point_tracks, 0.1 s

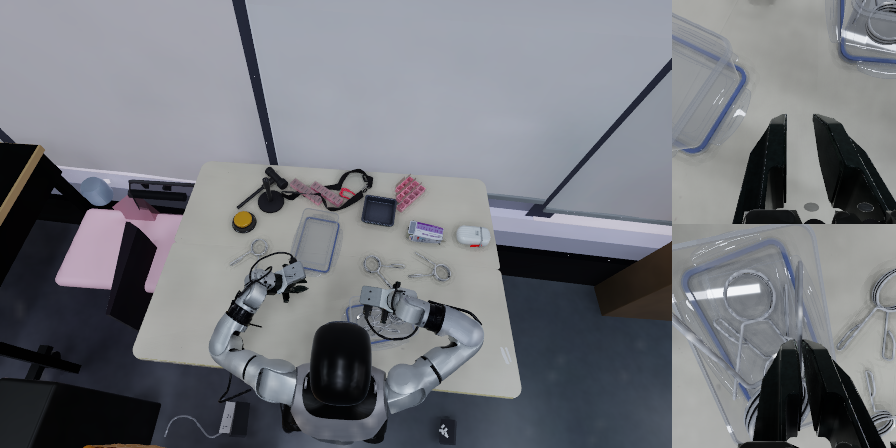R 129 230 1082, -25 28 93, 18 -93 33, 5. L -94 183 1129, 68 20 70, 27 83 -49, 18. Camera 1175, 1 -49 -87
0: (397.9, 300.6, 0.971)
1: (380.3, 308.6, 1.078)
2: (381.6, 300.0, 1.086)
10: (272.3, 281.6, 1.044)
11: (306.0, 290.9, 1.119)
12: (303.1, 279.4, 1.138)

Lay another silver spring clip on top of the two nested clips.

0: (399.8, 299.6, 0.993)
1: (380.2, 308.8, 1.097)
2: (381.1, 302.0, 1.104)
10: (272.4, 281.7, 1.044)
11: (306.0, 291.0, 1.119)
12: (303.2, 279.5, 1.138)
